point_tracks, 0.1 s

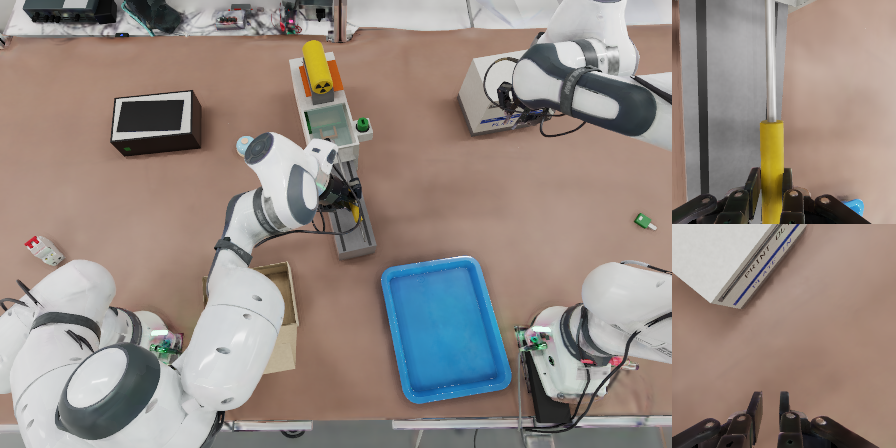R 416 -241 939, 1 35 94, 79 57 -22, 15. L 43 -49 998, 52 25 82, 82 -43 -39, 18. Camera 1053, -1 -35 -94
0: (535.7, 87.8, 0.827)
1: (505.7, 118.2, 0.943)
2: (518.9, 125.8, 0.935)
10: (327.3, 189.5, 0.900)
11: (359.3, 201.2, 0.991)
12: (346.8, 208.0, 1.006)

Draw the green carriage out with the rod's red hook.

0: (535.7, 87.8, 0.826)
1: (505.8, 118.3, 0.943)
2: (518.9, 125.7, 0.935)
10: (325.5, 178.0, 0.915)
11: (353.6, 193.1, 1.010)
12: (347.0, 196.5, 1.017)
